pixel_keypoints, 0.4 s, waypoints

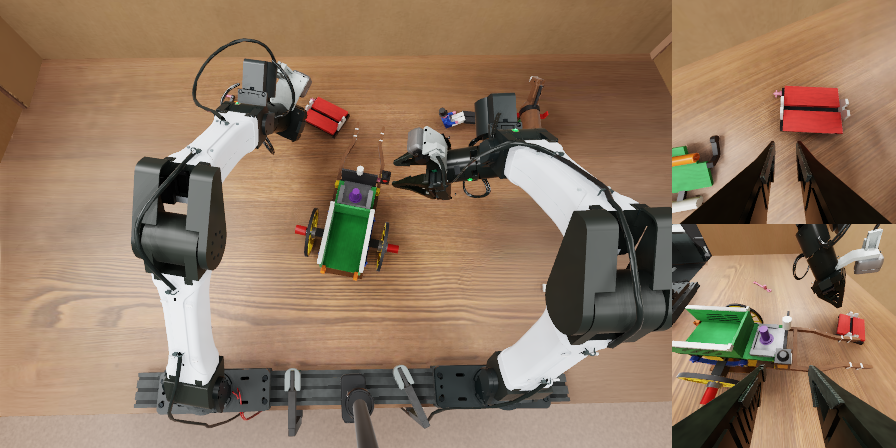R 119 -95 717, -86 6 51, 13 -93 33, 46. L -88 -241 856, 32 -28 90, 88 44 -18, 24. Camera 791, 0 -32 -95

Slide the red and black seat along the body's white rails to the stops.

R629411500562450499565400501 L438326501475329496455314497
